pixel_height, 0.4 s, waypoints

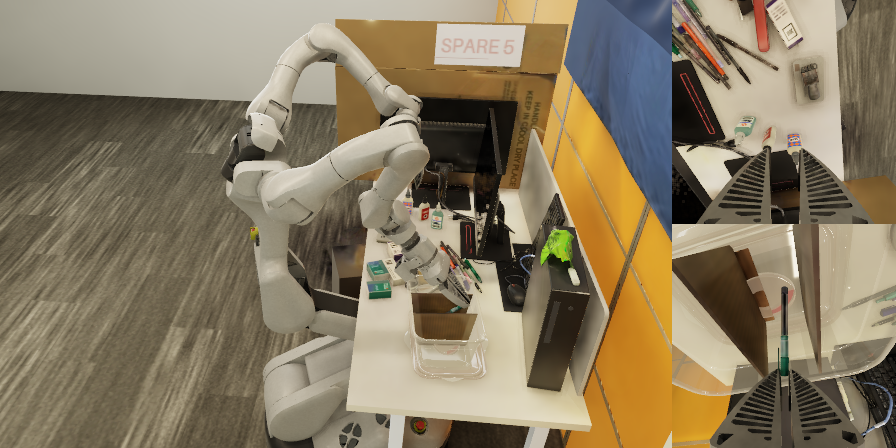R 357 1102 1232, 65 74 -14, 27 -6 96, 10. L 261 1050 1787, 12 94 32, -94 1 34, 37. Base. Camera 1245, 0 56 83, 100 0 0

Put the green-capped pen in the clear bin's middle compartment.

R464306125500500500490 L411184195500500500501
